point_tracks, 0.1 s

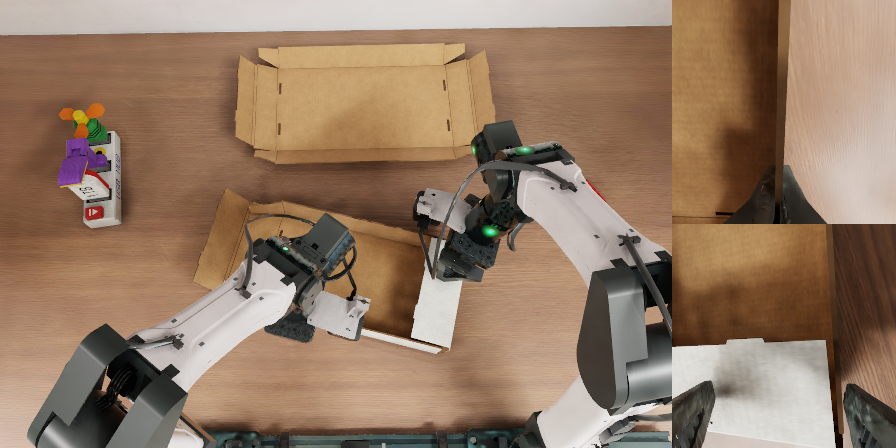R 178 51 854, -32 48 82, 37 -73 57, 73. L -56 141 852, 0 35 94, -25 91 -34, 3. Camera 886, -1 -35 -94
0: (492.6, 219.0, 0.756)
1: (442.6, 280.0, 0.828)
2: (457.6, 234.3, 0.881)
10: (294.6, 296.8, 0.740)
11: (298.1, 321.5, 0.849)
12: (302.0, 307.3, 0.856)

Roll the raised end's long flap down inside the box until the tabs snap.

0: (495.3, 218.2, 0.757)
1: (445.4, 279.3, 0.829)
2: (461.3, 233.8, 0.882)
10: (295.2, 296.7, 0.747)
11: (298.2, 321.4, 0.855)
12: (301.2, 309.1, 0.863)
